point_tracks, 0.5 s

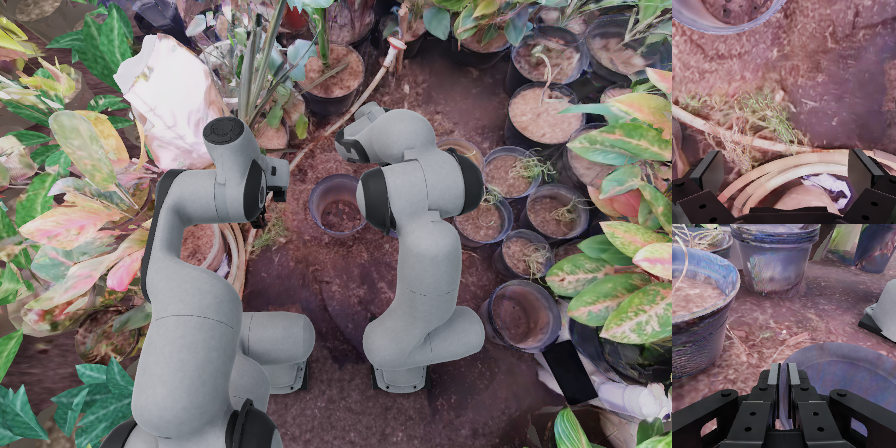R 248 -61 1070, 50 86 13, -80 51 -31, 5. L -183 -43 885, 1 35 94, 1 94 -35, 85. Camera 1124, -1 -31 -95
0: (397.8, 170.1, 1.055)
1: (419.2, 202.2, 1.074)
2: (413.3, 206.2, 1.067)
10: (253.1, 186.0, 0.773)
11: (263.0, 226.6, 0.867)
12: (265.5, 188.9, 0.904)

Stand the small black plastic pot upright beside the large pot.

0: (396.3, 171.4, 1.077)
1: (416.8, 203.2, 1.095)
2: (412.1, 206.3, 1.089)
